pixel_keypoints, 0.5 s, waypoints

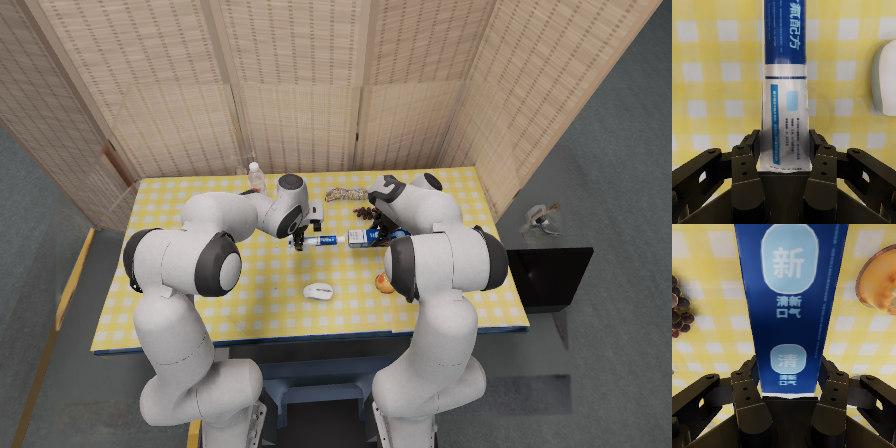R 131 43 1316, -45 51 73, 7 84 -54, 52. L -126 60 1313, -1 54 84, 6 84 -54, 44. Camera 1242, 2 -54 -84

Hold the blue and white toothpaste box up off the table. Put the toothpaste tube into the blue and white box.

R556492500536507498538530502 L490496507491528515491519498
